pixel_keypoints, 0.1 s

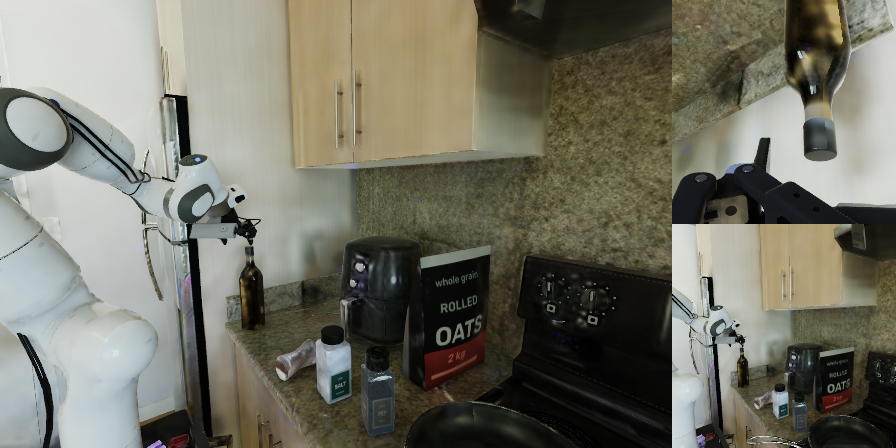R -326 65 1046, 11 67 74, -99 -1 15, 89. Camera 530, -2 -99 -14

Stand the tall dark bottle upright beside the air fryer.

R392492504420527504391527506
